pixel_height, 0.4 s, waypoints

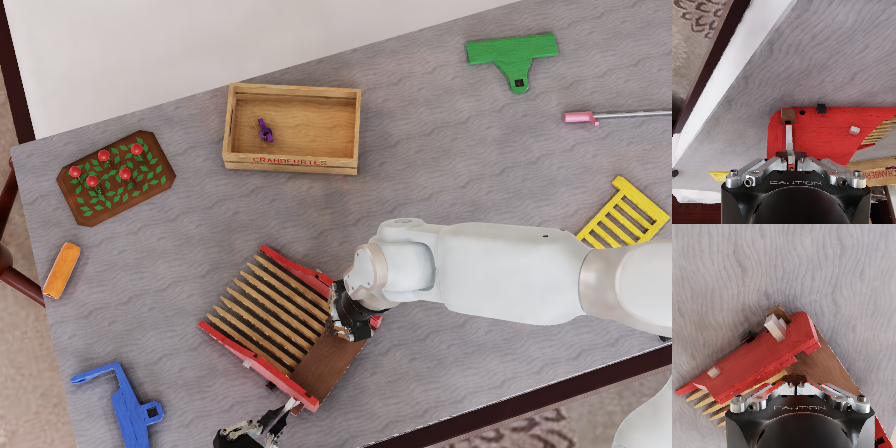R -12 1338 289, -33 94 -10, 31 0 -95, 0. L -72 1289 165, 50 57 66, -80 0 61, 7. Camera 1458, 0 95 33, 100 0 0

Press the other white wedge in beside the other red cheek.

R329334117499500499500 L286411158496500502493
